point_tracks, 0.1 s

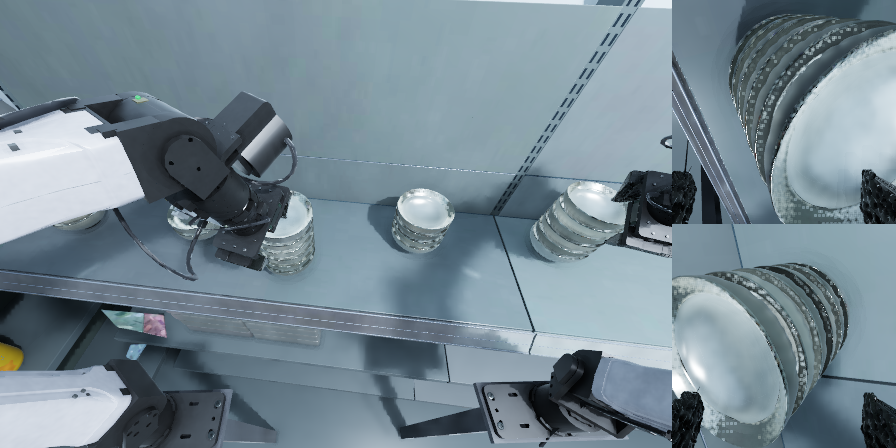R 493 -6 466, 18 20 96, -30 94 -14, 80. L -108 22 445, 13 36 92, 29 -90 31, 80. Camera 527, 2 -64 -77
0: (695.1, 201.3, 0.350)
1: (623.0, 194.0, 0.473)
2: (613.9, 247.8, 0.459)
10: (237.1, 206.7, 0.334)
11: (281.7, 210.4, 0.460)
12: (259.4, 265.4, 0.429)

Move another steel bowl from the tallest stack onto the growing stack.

0: (684.3, 202.4, 0.364)
1: (613.0, 195.9, 0.488)
2: (605.6, 248.4, 0.472)
10: (234.5, 206.8, 0.334)
11: (277.6, 209.4, 0.461)
12: (255.0, 264.3, 0.431)
